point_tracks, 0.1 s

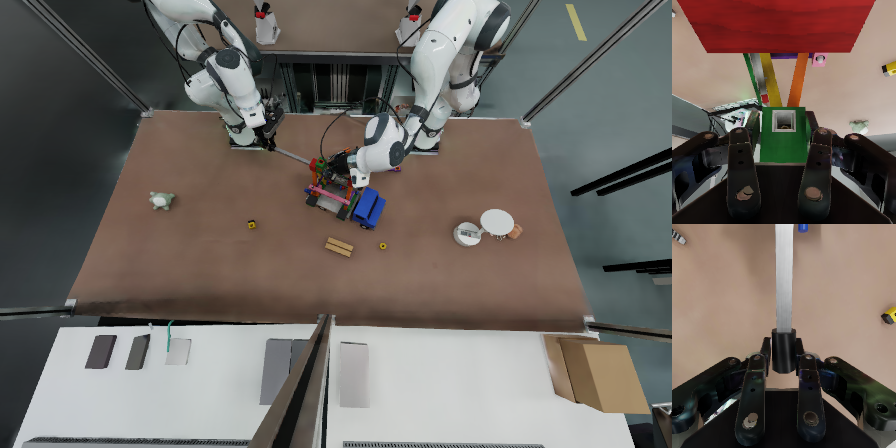R -285 -339 924, 6 38 92, -43 85 -32, 24. L -43 -229 887, -63 -6 78, -44 85 -28, 40. Camera 1053, 0 -31 -95
0: (259.7, 123.7, 0.813)
1: (273.3, 142.5, 0.931)
2: (267.9, 149.9, 0.917)
10: (344.7, 164.9, 0.794)
11: (322.5, 174.9, 0.879)
12: (329.0, 163.7, 0.896)

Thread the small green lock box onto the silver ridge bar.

0: (261.3, 124.2, 0.811)
1: (273.4, 145.0, 0.925)
2: (271.0, 148.4, 0.918)
10: (345.4, 164.5, 0.795)
11: (325.4, 170.8, 0.885)
12: (327.5, 167.1, 0.891)
